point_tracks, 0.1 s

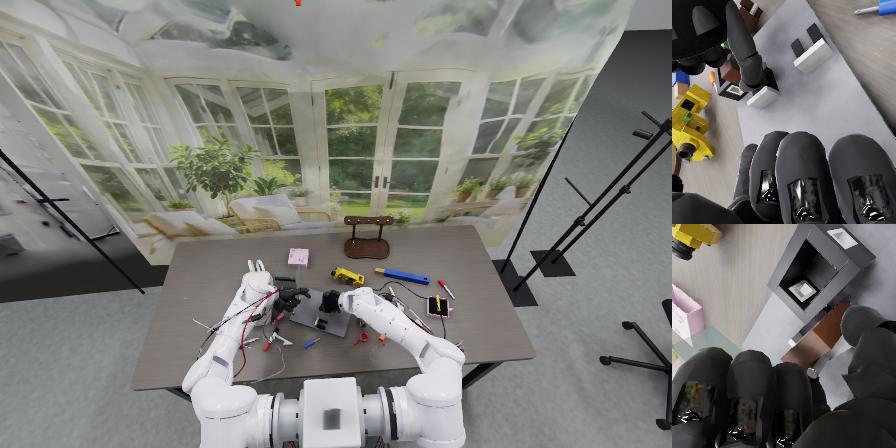R -18 349 1297, 11 47 88, 93 27 -26, 36, tips -23 -124 209, -9 -166 201, -10 -118 108, 4 -116 107, 15 -113 96. L -120 318 1260, 100 3 -1, 0 42 91, 75, tips -49 114 200, -29 199 196, -8 128 111, 4 125 96, 20 119 86. Camera 1268, -1 -65 -76
0: (328.2, 298.0, 1.191)
1: (325.8, 302.8, 1.304)
2: (337.8, 307.2, 1.290)
3: (-0.023, -0.124, 0.209)
4: (-0.009, -0.166, 0.201)
5: (-0.010, -0.118, 0.108)
6: (0.004, -0.116, 0.107)
7: (0.015, -0.113, 0.096)
10: (278.8, 299.2, 1.261)
11: (308.3, 302.1, 1.303)
12: (306.4, 297.9, 1.217)
13: (-0.049, 0.114, 0.200)
14: (-0.029, 0.199, 0.196)
15: (-0.008, 0.128, 0.111)
16: (0.004, 0.125, 0.096)
17: (0.020, 0.119, 0.086)

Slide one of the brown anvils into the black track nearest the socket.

0: (327.2, 297.5, 1.193)
1: (328.7, 303.9, 1.300)
2: (333.0, 305.4, 1.295)
3: (-0.023, -0.125, 0.209)
10: (278.8, 299.3, 1.261)
11: (308.3, 302.2, 1.303)
12: (306.4, 297.9, 1.217)
